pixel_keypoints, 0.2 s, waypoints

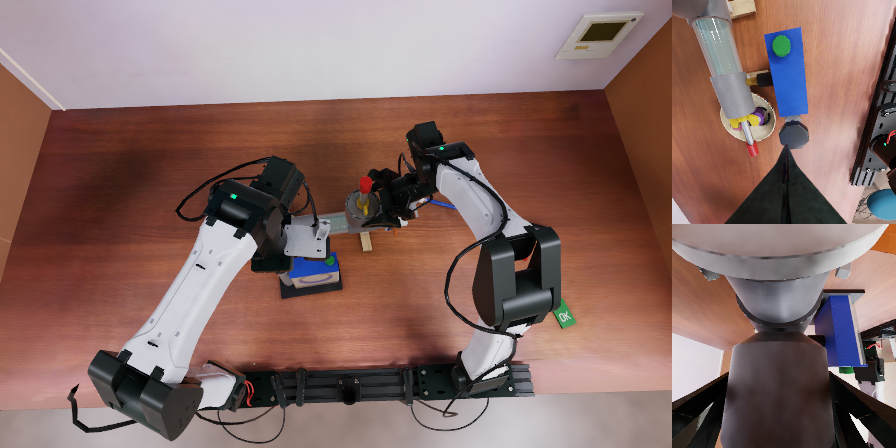R 61 -33 823, -75 33 57, 15 93 -34, 74. L -104 56 723, 6 32 95, 3 95 -32, 0. Camera 903, -1 -35 -94

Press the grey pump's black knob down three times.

R575452527527462531534512531 L431524520443561515443546516
